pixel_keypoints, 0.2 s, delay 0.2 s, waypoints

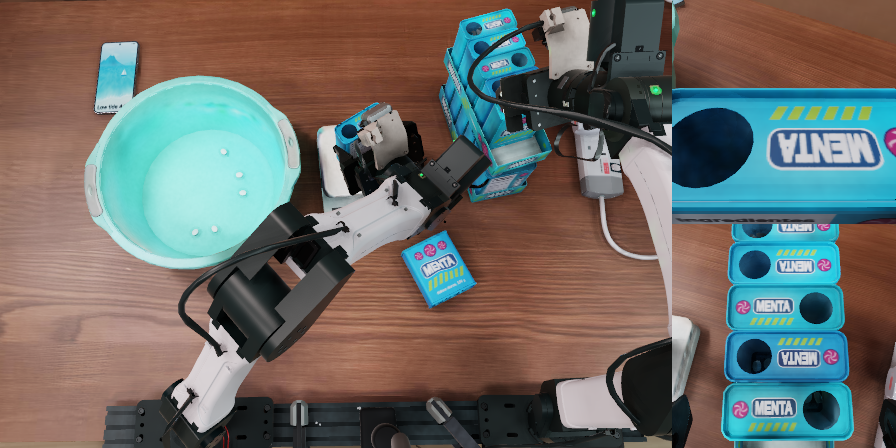R 260 -178 749, -16 -30 94, 96 -27 7, 88. L 41 -132 880, -47 -61 64, 85 -51 13, 79. Camera 903, -2 -30 -95

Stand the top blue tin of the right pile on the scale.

R749310500657314499736282499 L565447520542369516511395523
